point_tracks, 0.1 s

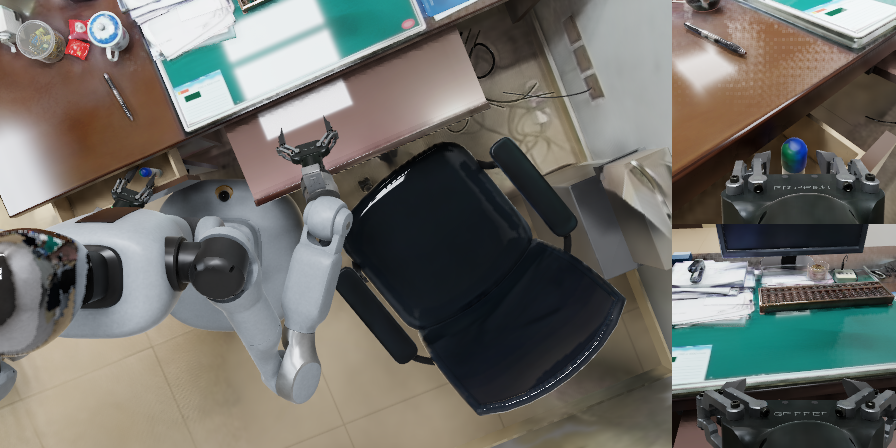R -82 -247 1412, -21 -81 54, 96 -27 -5, 102. L -538 -147 1654, 27 -76 59, 94 33 -1, 51. Camera 1597, -3 6 -100
0: (311.3, 158.9, 1.347)
1: (278.1, 128.6, 1.415)
2: (326.4, 114.4, 1.410)
10: (125.0, 203.4, 1.583)
11: (157.5, 176.1, 1.654)
12: (133.7, 167.8, 1.654)

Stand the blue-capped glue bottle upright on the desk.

10: (124.9, 203.7, 1.583)
11: (150.7, 174.1, 1.654)
12: (140.2, 170.4, 1.654)
